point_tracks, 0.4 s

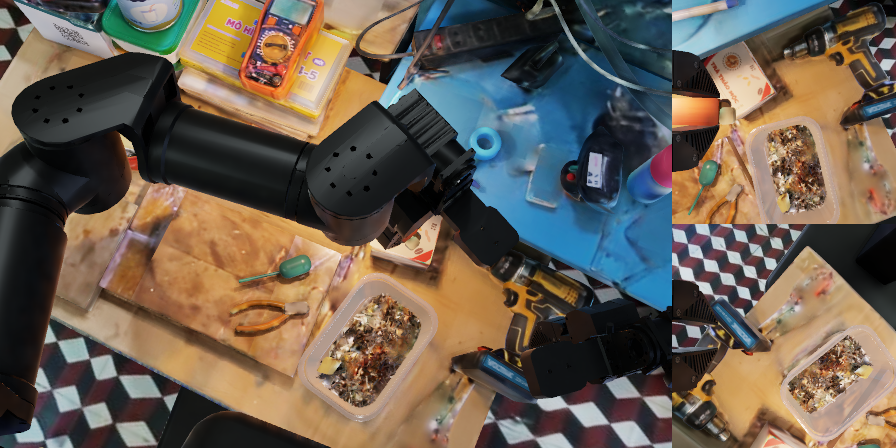R 267 166 870, -17 28 94, -26 -94 23, 22. L 87 3 876, 0 25 97, -77 62 -16, 27. Camera 1108, 0 -25 -97
0: (595.9, 343.3, 0.756)
1: (551.6, 370.7, 0.865)
2: (540.6, 338.4, 0.874)
10: (413.8, 200.6, 0.760)
11: (389.8, 237.9, 0.872)
12: (417.3, 215.4, 0.880)

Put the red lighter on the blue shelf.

0: (595.9, 343.0, 0.756)
1: (551.7, 371.0, 0.864)
2: (540.5, 338.0, 0.875)
10: (432.3, 148.2, 0.776)
11: (417.3, 183.1, 0.891)
12: (428.4, 173.1, 0.894)
